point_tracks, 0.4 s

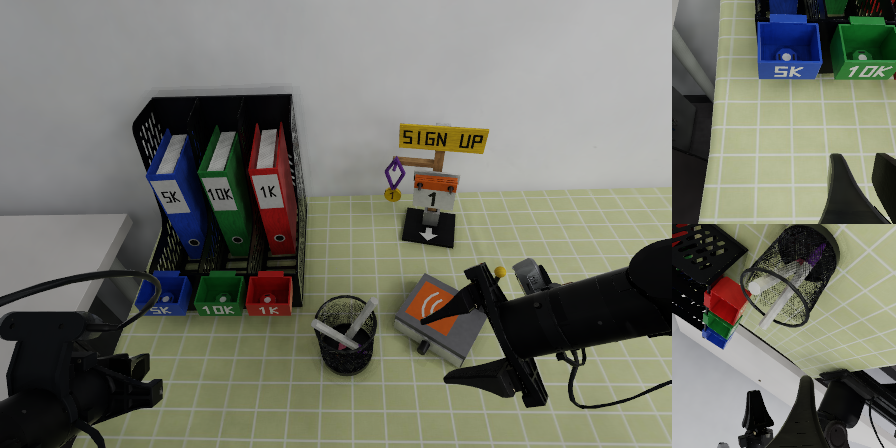R 124 139 430, -71 40 58, 37 91 -18, 60. L -239 164 440, 7 1 100, 100 -2 -7, 19. Camera 591, -5 -67 -74
0: (555.8, 319.5, 0.361)
1: (430.7, 312.7, 0.437)
2: (460.3, 381.1, 0.423)
10: (43.7, 416.0, 0.321)
11: (146.5, 364.7, 0.439)
12: (114.7, 364.4, 0.442)

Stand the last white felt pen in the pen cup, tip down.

0: (674.3, 380.0, 0.316)
1: (530.5, 332.0, 0.425)
2: (569.8, 388.5, 0.428)
10: (43.7, 416.0, 0.321)
11: (146.5, 364.7, 0.439)
12: (114.6, 364.3, 0.442)
